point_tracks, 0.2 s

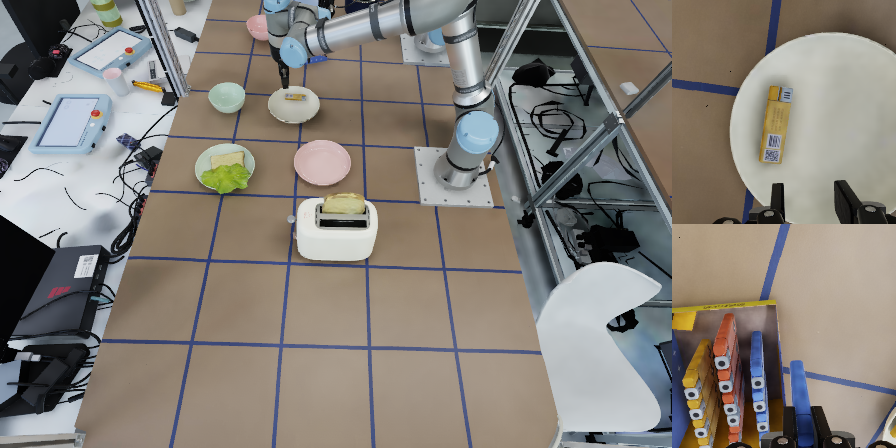R -59 -781 1388, -31 61 73, 30 79 -54, 12. L -186 -520 1290, -5 39 92, 15 91 -38, 36. Camera 999, 5 -49 -87
0: (330.1, -8.0, 1.301)
1: (319.9, 23.3, 1.397)
2: (322.2, 27.3, 1.380)
10: (282.1, 54.3, 1.179)
11: (285.8, 87.6, 1.279)
12: (284.3, 75.9, 1.300)

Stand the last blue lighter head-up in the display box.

0: (331.4, -8.3, 1.303)
1: (321.7, 23.3, 1.398)
2: (323.2, 26.0, 1.388)
10: (281.1, 54.5, 1.181)
11: (284.2, 88.6, 1.277)
12: (283.9, 77.2, 1.301)
